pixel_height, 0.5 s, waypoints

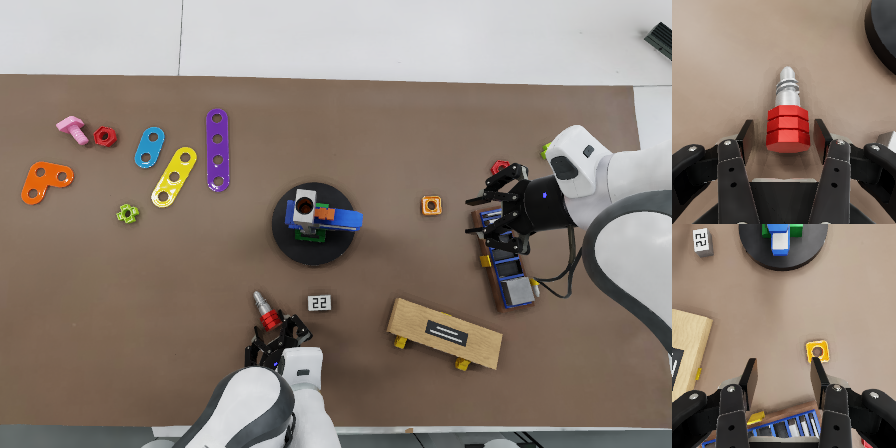R 250 563 103, -44 90 1, 10 4 99, 49. L -125 742 -97, -35 78 52, 83 0 55, 58. Camera 765, 2 99 16, 100 -2 0

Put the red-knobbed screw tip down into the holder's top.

R474217202501500501499 L271321021499501500501
